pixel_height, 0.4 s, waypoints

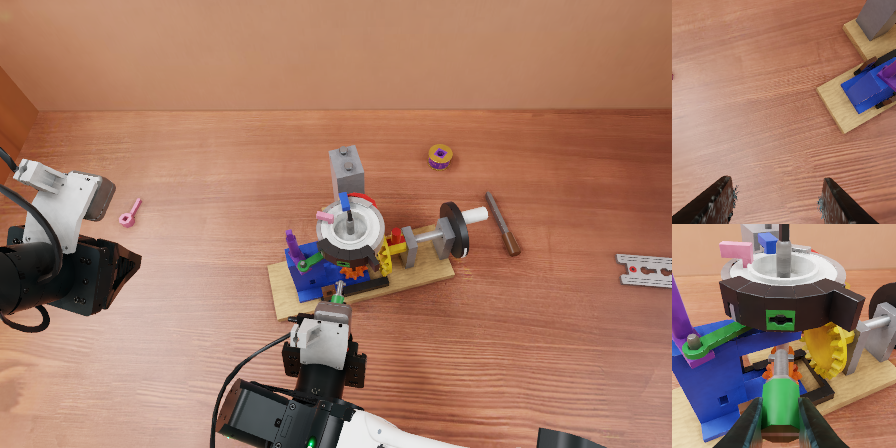R -37 597 201, 16 28 95, 99 0 -17, 17. L -277 445 218, 17 82 55, 96 0 -29, 42. Camera 754, -5 87 49, 100 6 0

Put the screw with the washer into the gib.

R334306161500502501483 L114257309500499500501
